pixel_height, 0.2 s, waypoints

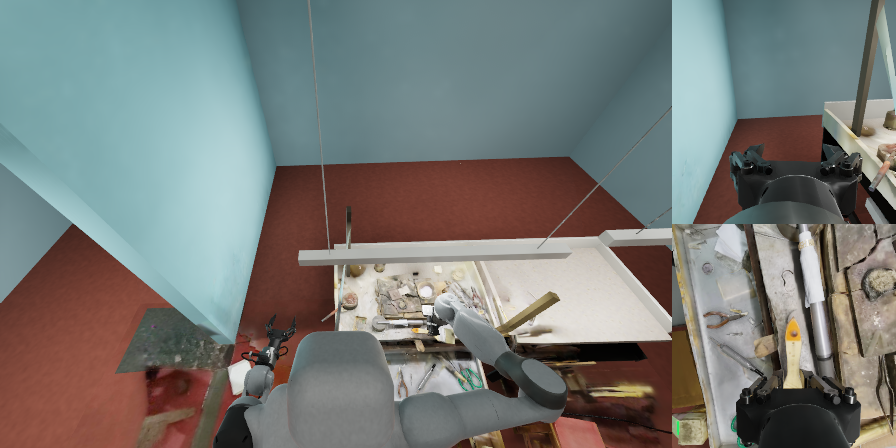R 405 1263 419, 0 100 0, 16 0 99, 26. L -263 1135 456, 14 26 96, 99 -1 -14, 89. Camera 1300, -2 75 66, 100 3 0

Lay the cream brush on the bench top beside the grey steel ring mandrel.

R427333019500499499474
